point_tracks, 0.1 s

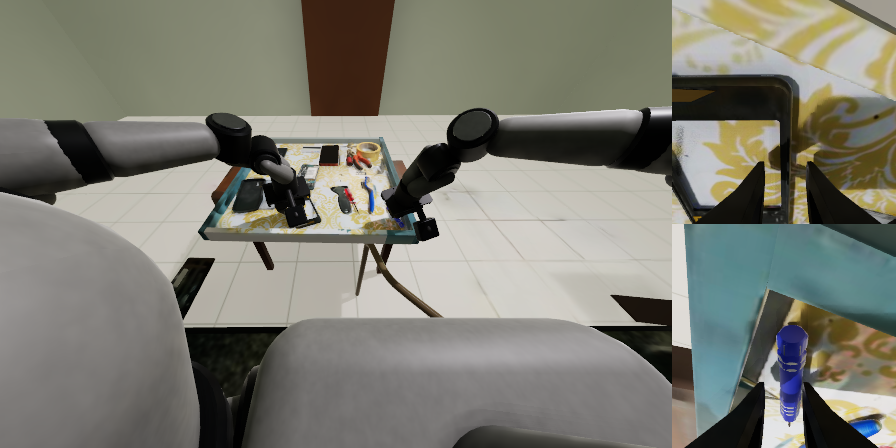R 167 -31 517, 3 38 93, -94 32 -9, 21. L -124 -33 521, -7 56 82, -93 27 -26, 23. Base. Camera 373, 0 -69 -72
0: (411.3, 188.9, 0.406)
1: (403.3, 210.5, 0.519)
2: (389.8, 215.1, 0.515)
10: (284.4, 179.3, 0.422)
11: (283.6, 214.1, 0.516)
12: (298.9, 210.1, 0.527)
base: (0.000, 0.000, 0.000)

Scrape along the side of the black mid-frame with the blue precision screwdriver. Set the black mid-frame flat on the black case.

0: (410.6, 190.1, 0.408)
1: (403.0, 211.2, 0.522)
2: (389.3, 215.9, 0.518)
10: (285.1, 180.1, 0.424)
11: (284.1, 214.6, 0.518)
12: (299.6, 210.6, 0.529)
